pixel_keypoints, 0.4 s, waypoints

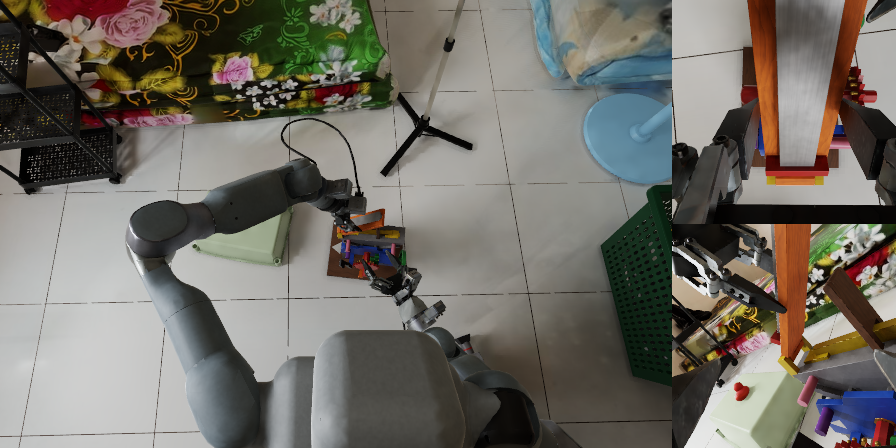R 109 87 1265, -52 -78 34, 73 -20 66, 100. L 70 -6 1276, 51 32 80, -10 94 -32, 50. Camera 1515, 0 -32 -95

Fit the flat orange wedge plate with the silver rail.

R562599500523555498553538502 L513477500527513508528486505
